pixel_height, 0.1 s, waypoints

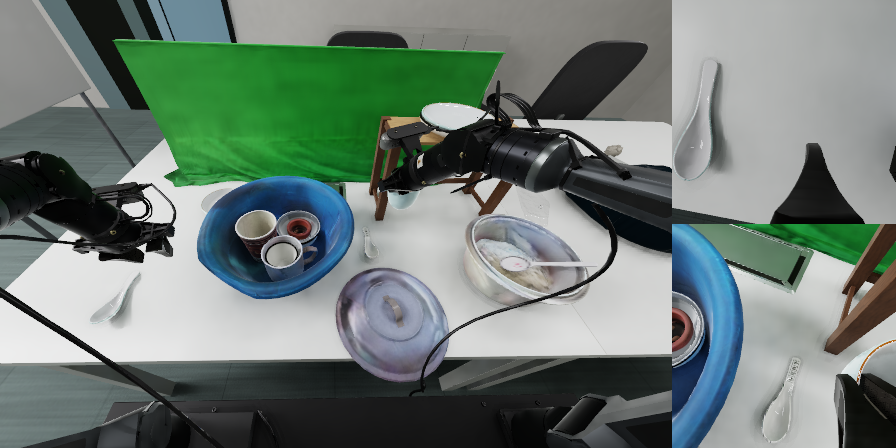R 140 314 418, -24 77 59, 91 -4 42, 8. L -357 382 270, -2 97 23, 97 -4 26, 48. Camera 527, 2 73 68, 100 -3 0

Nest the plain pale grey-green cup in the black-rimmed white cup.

R385182229501502500492 L148256134500500500501
